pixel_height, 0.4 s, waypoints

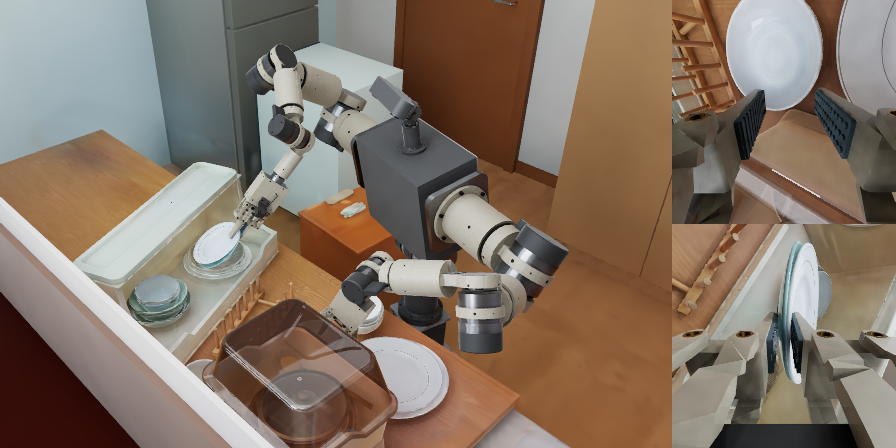R -265 1047 1484, -60 76 -25, -74 -65 -20, 10. L -15 1152 1202, -35 90 25, 73 43 -53, 40. Base. Head -8 56. Camera 1271, 0 56 83, 100 0 0

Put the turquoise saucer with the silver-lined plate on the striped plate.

R222238189502541503490 L330337120500500500499 B500500500 E501500
